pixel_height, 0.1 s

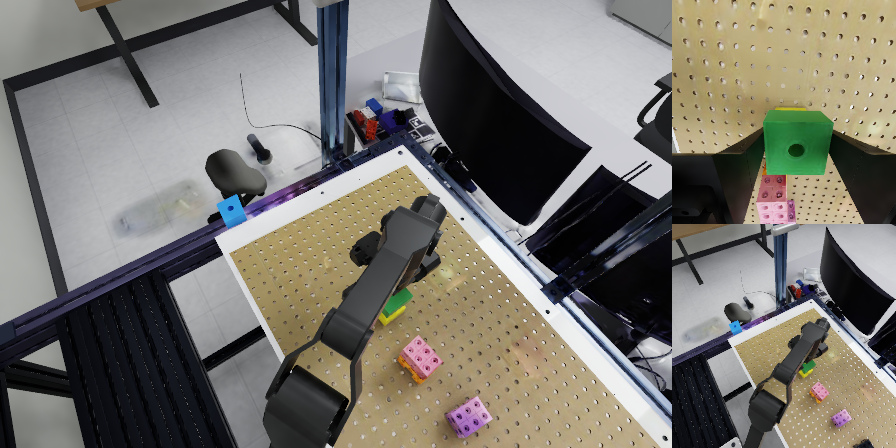R 96 676 250, -4 100 3, 81 1 59, 57. Camera 754, 0 86 51, 100 0 0

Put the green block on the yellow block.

R386293069499500499459
